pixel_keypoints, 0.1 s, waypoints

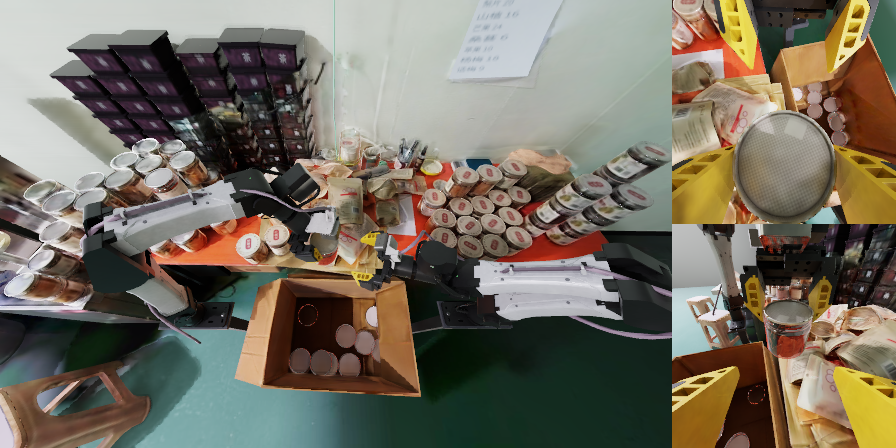R 67 89 555, -93 -15 32, 30 -82 49, 94. L -34 51 565, 56 57 60, -27 81 -52, 80. Camera 974, 0 -51 -86

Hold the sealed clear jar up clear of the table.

R560560504509574507521519505 L459487467487542480495513443
